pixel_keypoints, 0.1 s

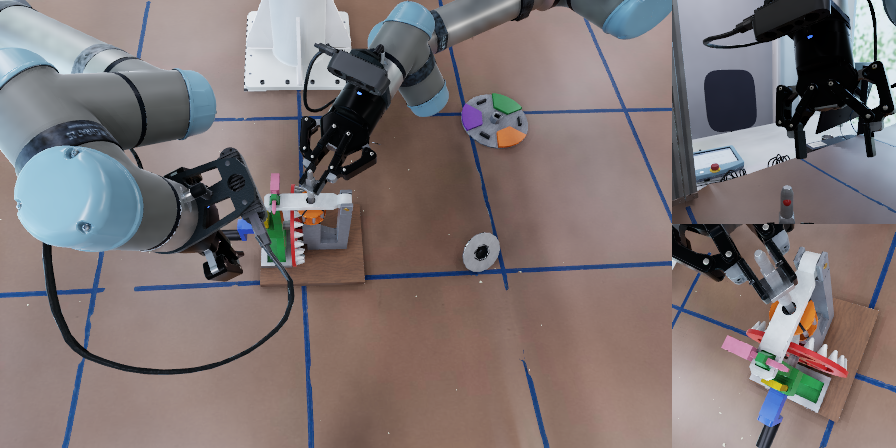R -159 6 618, 11 8 99, 42 90 -12, 86. L -36 -63 654, -52 85 -13, -85 -49 21, 22. Camera 804, 4 -43 -90

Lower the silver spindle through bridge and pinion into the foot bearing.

R353496500375455500406558499 L517346508471436504482445511
